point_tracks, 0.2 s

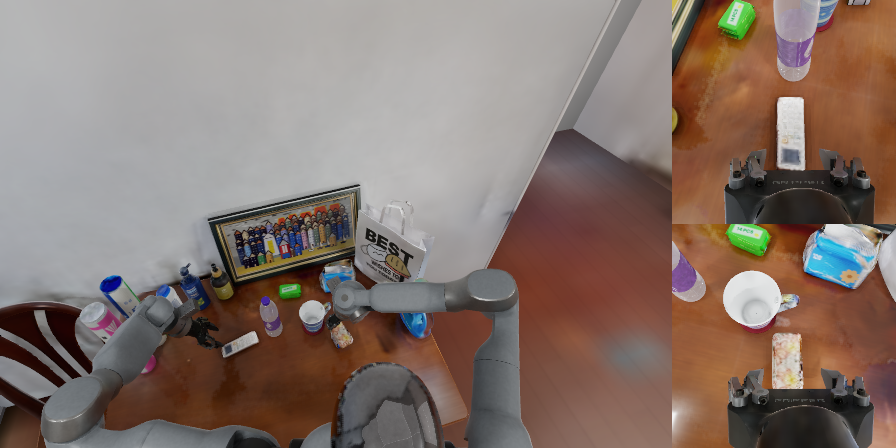R 18 333 1216, -6 45 89, 87 -41 27, 70. L -405 396 1242, 37 47 80, 49 64 -60, 65. Camera 1297, -2 -68 -73
0: (343.9, 313.5, 1.109)
1: (329.6, 327.9, 1.204)
2: (352.4, 315.2, 1.228)
10: (196.5, 329.5, 1.146)
11: (223.6, 347.7, 1.217)
12: (216.5, 327.5, 1.268)

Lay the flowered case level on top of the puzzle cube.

done
